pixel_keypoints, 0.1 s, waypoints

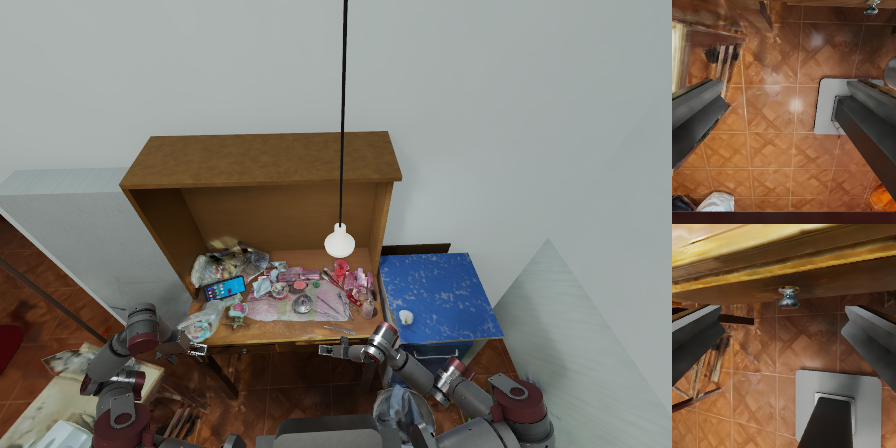R -20 501 1221, -38 33 87, 92 24 31, 82. L -499 467 1058, 1 68 73, 100 -6 4, 83. Camera 1200, 1 -68 -73

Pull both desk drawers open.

R507693507483689507507693506 L342683500370702500340705500
